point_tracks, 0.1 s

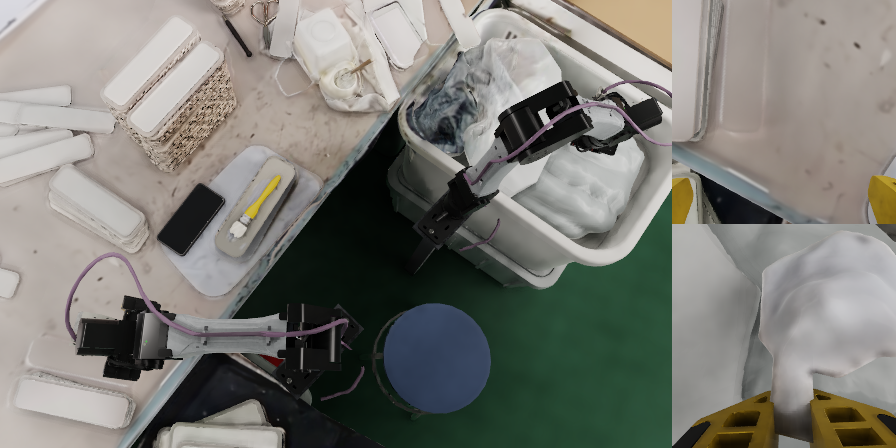R 591 -203 1301, 20 -9 98, 94 31 -16, 13. L -395 214 1037, -51 16 85, 15 -95 27, 90. Camera 1260, 0 -27 -96
0: (600.0, 134.2, 1.184)
1: (579.2, 136.0, 1.304)
2: (593.1, 139.9, 1.299)
10: (138.9, 338.9, 0.935)
11: (133.4, 308.7, 1.052)
12: (118.4, 367.3, 1.022)

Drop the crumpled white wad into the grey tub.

0: (593.6, 144.2, 1.236)
1: (578.5, 142.9, 1.353)
2: (589.8, 145.7, 1.348)
10: (139.1, 338.9, 0.935)
11: (133.4, 308.7, 1.052)
12: (118.4, 367.3, 1.022)
